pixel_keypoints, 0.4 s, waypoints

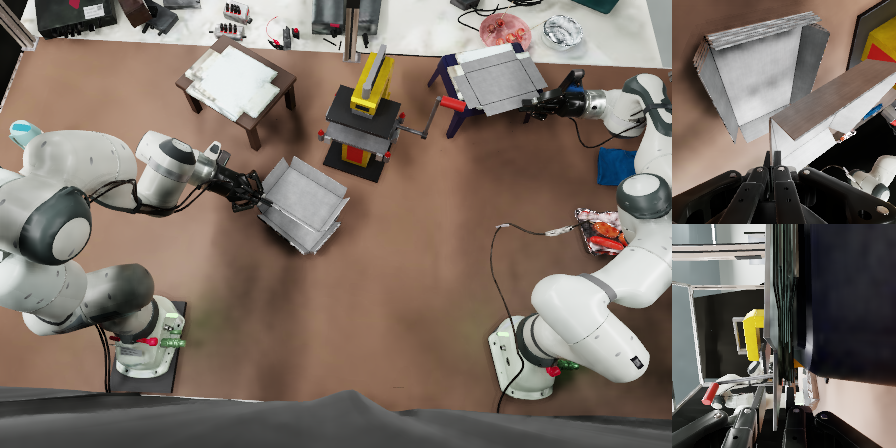R 576 -361 1332, -100 2 -1, -1 36 93, 22. L -190 -61 1220, 81 38 45, 50 -85 -17, 3. Camera 1286, 2 -35 -94

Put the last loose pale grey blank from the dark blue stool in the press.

R724322504687319511685324496 L385445511425473508423480506
